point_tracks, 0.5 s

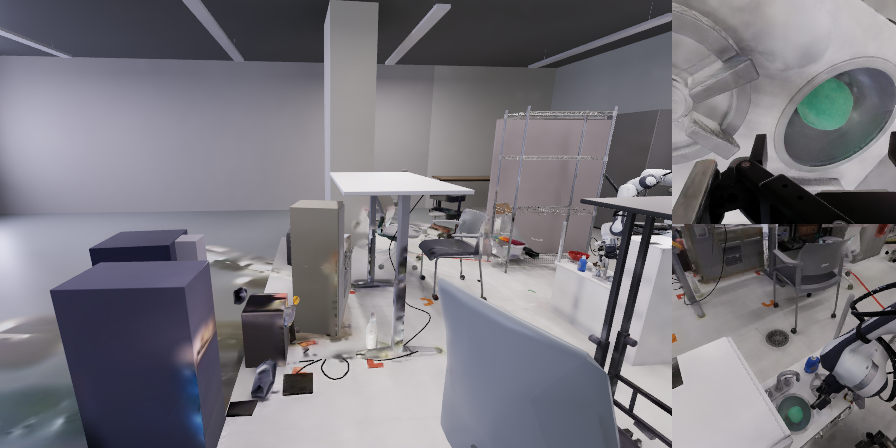R 2113 333 2383, -10 97 -22, 54 -13 -83, 88. Camera 971, 0 -97 -24
0: (610.5, 252.0, 2.410)
1: (603.3, 267.7, 2.428)
2: (621.2, 267.4, 2.339)

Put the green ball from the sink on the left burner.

0: (614.2, 253.0, 2.376)
1: (607.4, 268.3, 2.365)
2: (624.5, 269.3, 2.336)
